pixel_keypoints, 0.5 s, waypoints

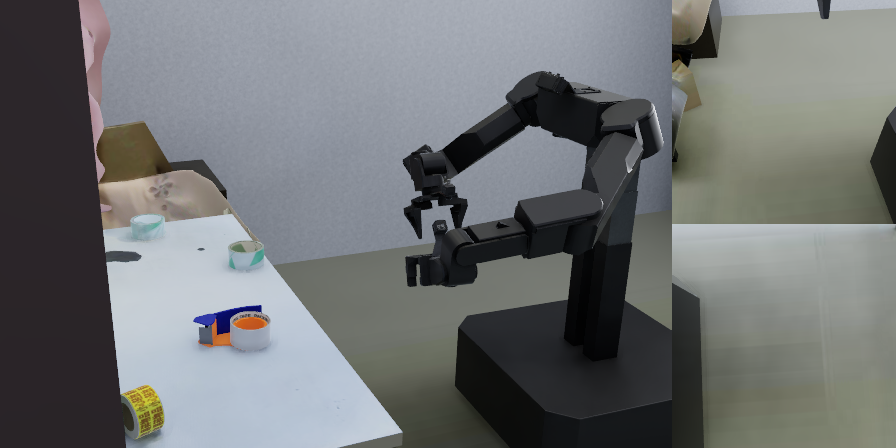R 253 20 1973, 12 99 -10, -96 9 -28, 99. L 212 97 1816, -22 0 98, 97 -8 22, 99. Base. Camera 796, 0 -94 -34

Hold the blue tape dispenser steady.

R600438489629506493586515489 L610567494619560494569567497 B500500500
